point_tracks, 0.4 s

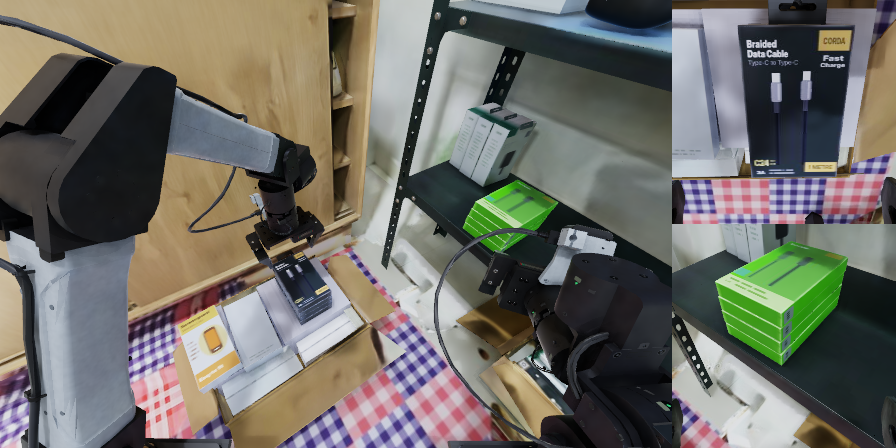R 304 65 426, 33 -38 86, 93 25 -25, 98. L -101 61 595, 0 69 73, 83 -40 38, 97. Camera 863, 0 -70 -72
0: (559.4, 318.1, 0.323)
1: (490.2, 255.3, 0.441)
2: (574.6, 277.2, 0.411)
10: (281.5, 212.6, 0.508)
11: (312.9, 240.7, 0.618)
12: (264.5, 264.6, 0.573)

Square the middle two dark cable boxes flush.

0: (558.0, 318.2, 0.323)
1: (487.6, 255.8, 0.441)
2: (571.4, 276.7, 0.413)
10: (282.8, 215.8, 0.507)
11: (313.9, 244.4, 0.615)
12: (264.6, 267.9, 0.570)
